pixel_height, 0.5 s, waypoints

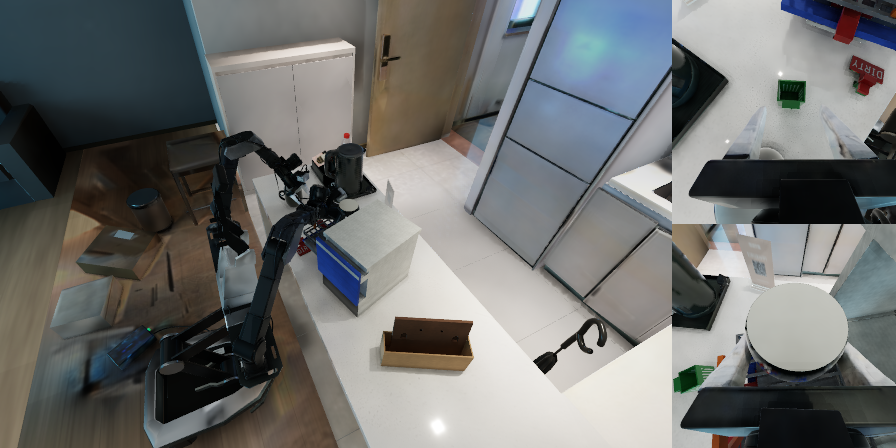R 48 868 942, 76 48 44, 51 -1 -86, 93. L -144 951 1131, 61 71 -36, -48 -2 -87, 73. Camera 1055, 0 70 71, 100 0 0

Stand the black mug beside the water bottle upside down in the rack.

R348214187500500500459 L306201097503504500499
